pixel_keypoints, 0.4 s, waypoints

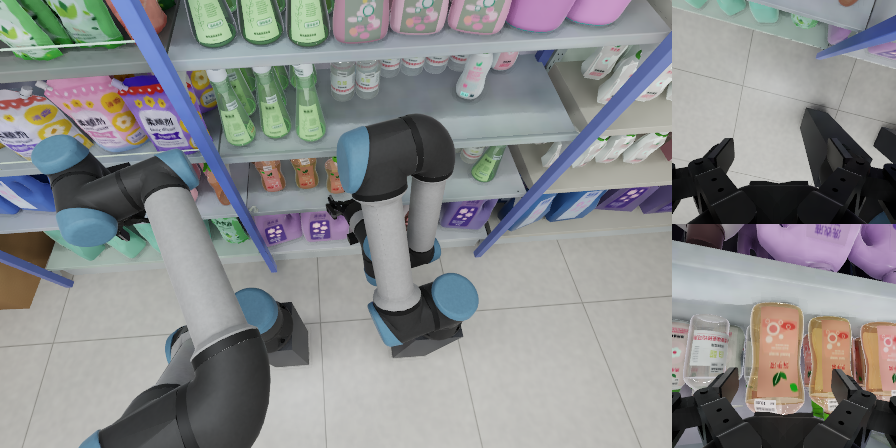R 25 -97 1084, -31 -56 77, -94 32 -15, 85. L -461 18 820, 2 47 88, 95 -29 13, 85. Camera 1029, -2 -45 -89

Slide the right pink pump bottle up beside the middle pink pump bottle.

R521487494524449496491464495 L283473500334502500290520500
